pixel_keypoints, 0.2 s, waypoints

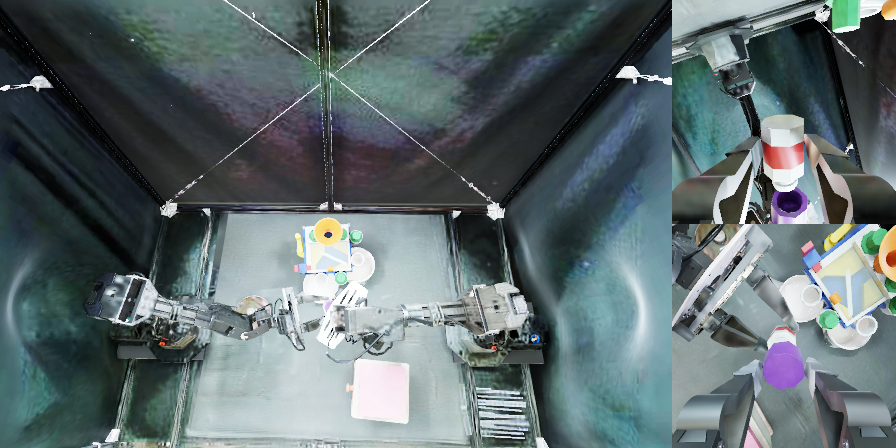R -7 208 936, -17 12 98, 54 -82 20, 34. L -25 225 1023, 96 -20 20, -22 -97 8, 34. Camera 1241, -1 -41 -91

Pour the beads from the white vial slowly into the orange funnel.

R507636483494638487502617484 L447640500490613499492635500
